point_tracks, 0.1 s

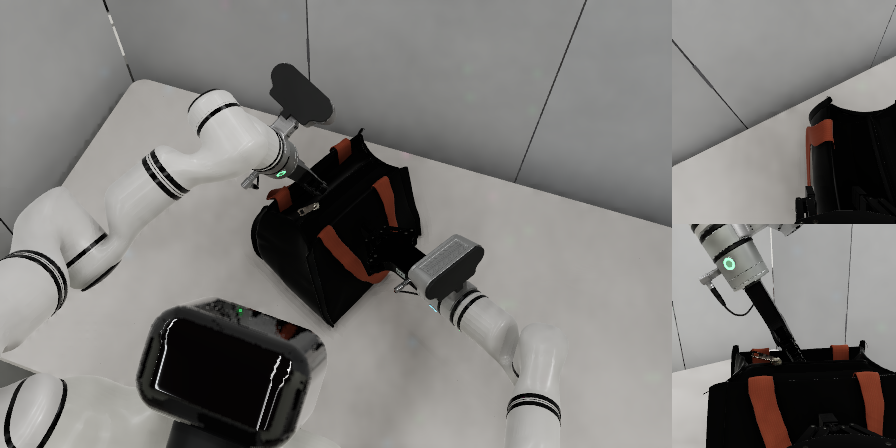R 50 11 1027, -61 -50 62, 77 -54 33, 0. L -44 -76 1043, 25 9 96, 70 67 -24, 45. Camera 1012, 0 -51 -86
0: (422.3, 273.4, 0.953)
1: (363.4, 234.6, 1.024)
2: (373.3, 227.4, 1.030)
10: (283.1, 161.4, 0.928)
11: (322.4, 189.0, 1.036)
12: (293.8, 161.7, 1.051)

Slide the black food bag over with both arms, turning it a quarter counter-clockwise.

0: (420.4, 271.7, 0.953)
1: (361.5, 233.1, 1.024)
2: (371.3, 225.9, 1.031)
10: (283.3, 159.9, 0.931)
11: (321.5, 186.3, 1.040)
12: (295.1, 161.2, 1.054)
